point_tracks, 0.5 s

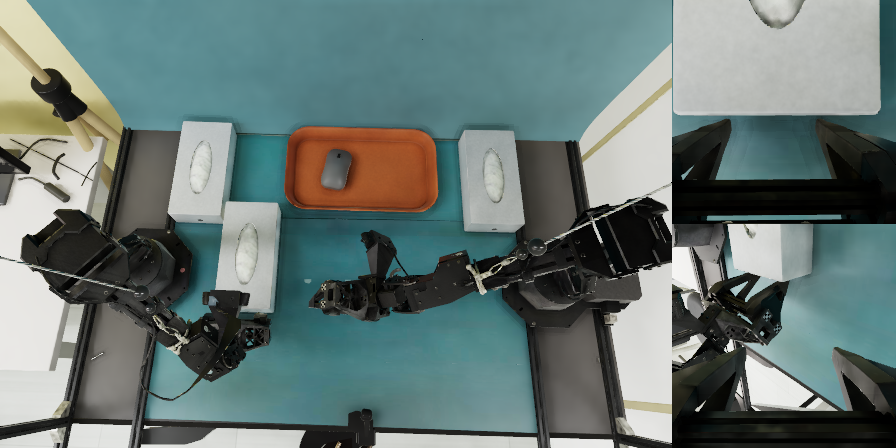R -18 159 843, -72 21 66, 70 26 67, 65. L -211 203 974, 2 -26 97, 100 3 -1, 65. Camera 1021, 0 -33 -95
0: (374.4, 299.7, 0.763)
1: (310.6, 302.4, 0.815)
2: (341.5, 308.1, 0.871)
10: (228.3, 342.0, 0.858)
11: (260.8, 314.9, 0.973)
12: (223.3, 313.7, 0.974)

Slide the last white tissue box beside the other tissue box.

0: (374.4, 299.6, 0.763)
1: (310.7, 302.3, 0.815)
2: (341.4, 308.0, 0.871)
10: (233.1, 303.2, 0.888)
11: (262.4, 280.3, 1.005)
12: (225.9, 279.7, 1.003)
